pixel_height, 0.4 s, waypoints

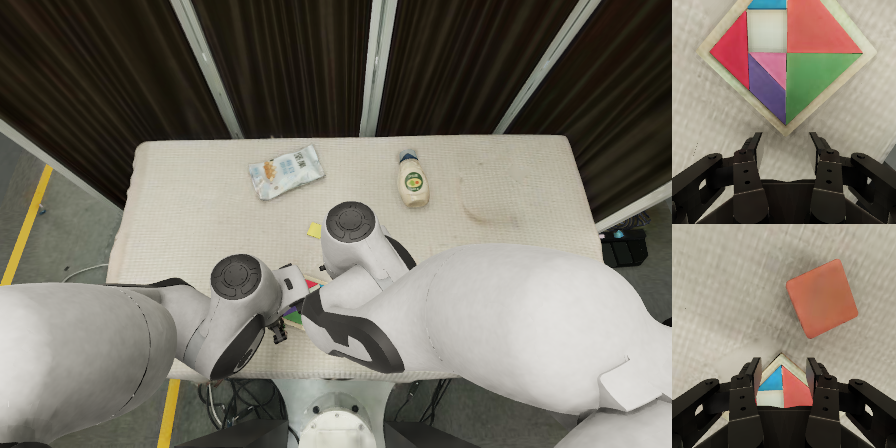R 12 799 211, -1 100 0, 38 0 -92, 41. L -143 827 142, 0 100 0, 43 0 -90, 41. Camera 866, -1 92 40, 100 1 0

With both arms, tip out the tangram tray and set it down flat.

R343285038500494500501 L276317039500500500501
